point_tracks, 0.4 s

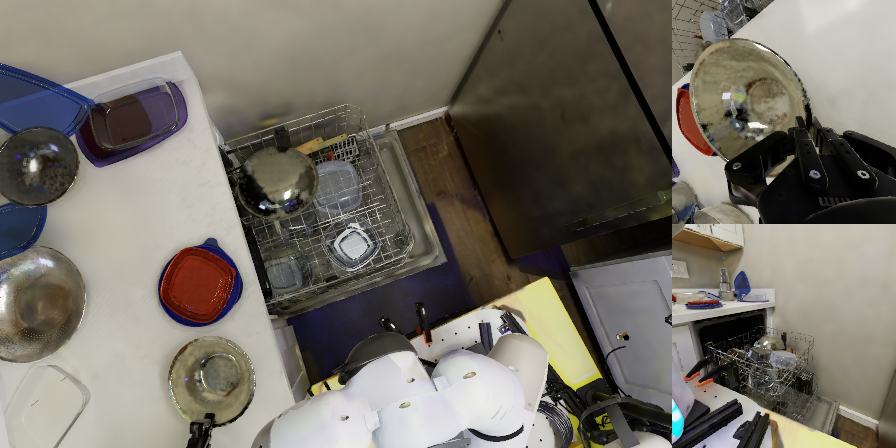R -279 435 1033, 4 -32 95, -6 95 32, 12. Camera 1160, 0 -19 -98
0: (190.9, 465.9, 0.920)
1: (209.1, 416.0, 1.028)
2: (209.4, 427.8, 1.039)

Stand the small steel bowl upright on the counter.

0: (190.0, 466.5, 0.924)
1: (208.2, 409.8, 1.027)
2: (208.8, 436.3, 1.049)
